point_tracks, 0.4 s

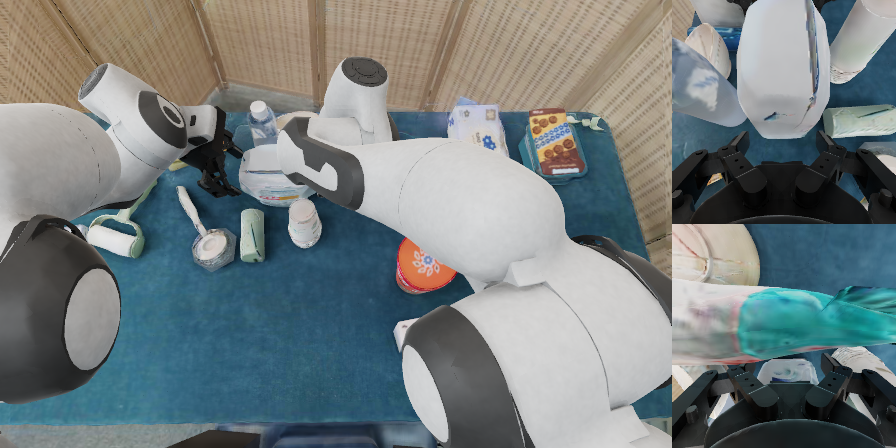R -31 -107 872, -22 35 91, 4 93 -36, 85. L -213 -109 863, 46 32 83, 1 93 -36, 85. Camera 830, 1 -37 -93
0: (333.7, 146.3, 0.763)
1: (321.3, 154.6, 0.891)
2: (322.5, 196.9, 0.854)
10: (197.0, 147.5, 0.763)
11: (236.4, 195.6, 0.844)
12: (240.3, 152.8, 0.881)

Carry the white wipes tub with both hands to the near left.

0: (334.3, 145.8, 0.757)
1: (321.8, 155.2, 0.884)
2: (323.4, 197.6, 0.846)
10: (197.1, 147.6, 0.763)
11: (236.4, 195.7, 0.844)
12: (240.3, 153.0, 0.882)
